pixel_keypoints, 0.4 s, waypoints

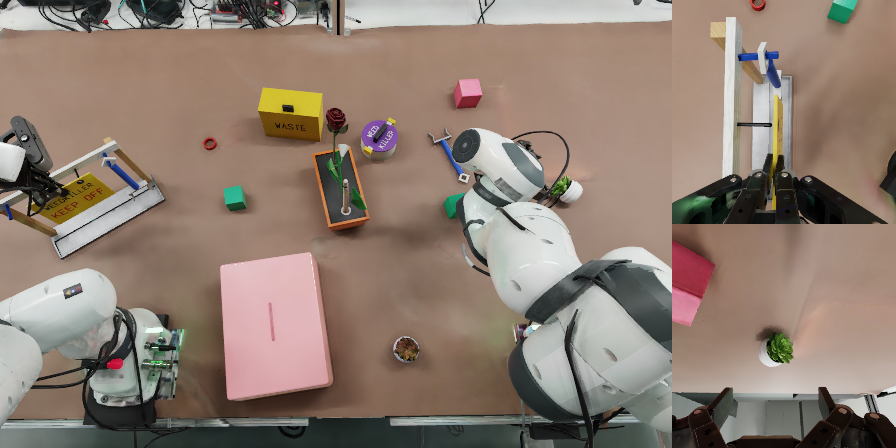R 521 -126 1000, 76 9 64, -17 -93 33, 85. L -625 -74 906, 14 22 97, 57 78 -26, 4. Camera 1045, 0 -34 -94

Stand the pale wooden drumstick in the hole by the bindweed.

R701406594720465576723413575 L179426500230457501226448499
